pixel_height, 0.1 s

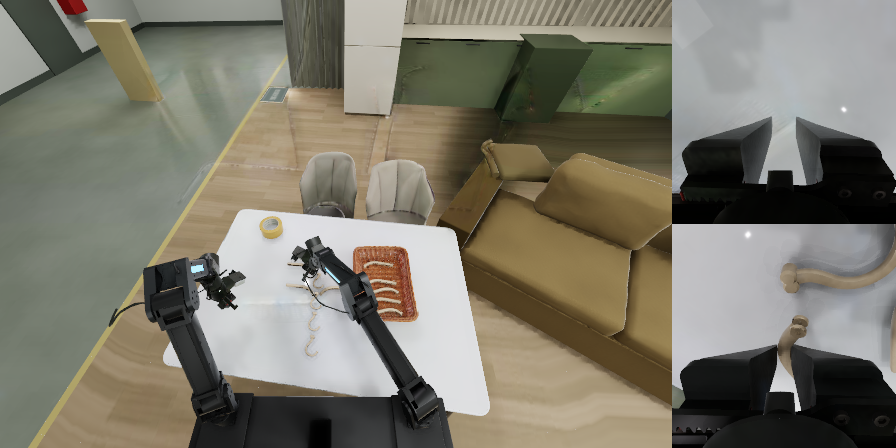R -135 1015 644, -36 85 38, -50 16 -85, 11. L -422 933 431, 0 100 -2, -78 1 63, 21. Camera 1052, -1 75 66, 100 1 0

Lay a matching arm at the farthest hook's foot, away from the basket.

R309267028500503500489 L226304119500500500501
